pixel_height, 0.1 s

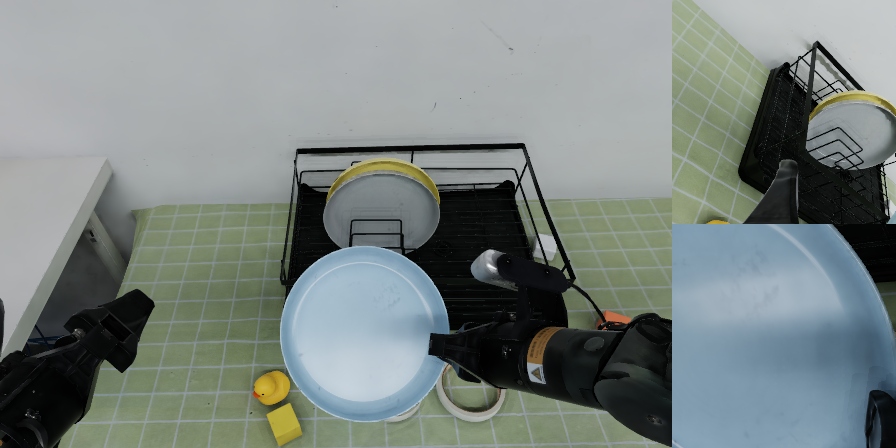R 99 480 247, -46 74 49, 87 49 8, 4. L -216 372 216, 20 39 90, 71 -69 14, 74. Camera 669, -4 74 67, 100 5 0

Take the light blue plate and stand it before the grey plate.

R433301215526494503496 L134289322497496475493
